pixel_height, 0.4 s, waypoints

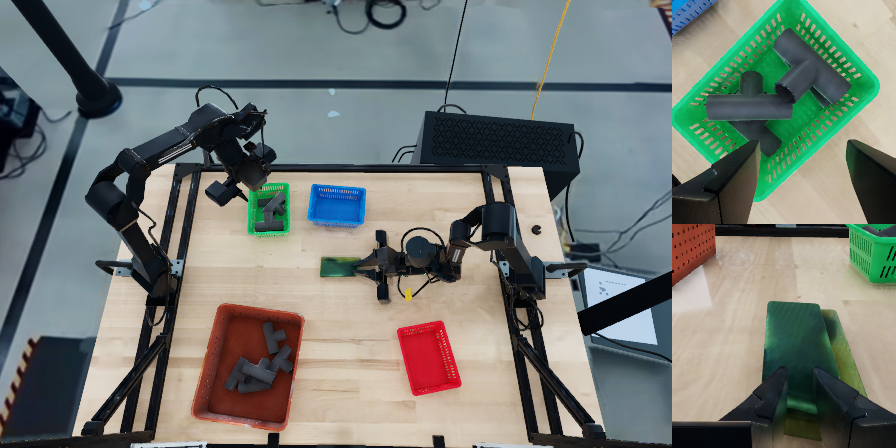R 52 1005 349, -96 28 2, 2 -1 100, 13. L -215 886 514, 18 97 -15, -65 0 -76, 44. Camera 1031, 0 90 43, 100 0 0

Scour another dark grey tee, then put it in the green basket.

R356269022499501496499 L248248149491483505501
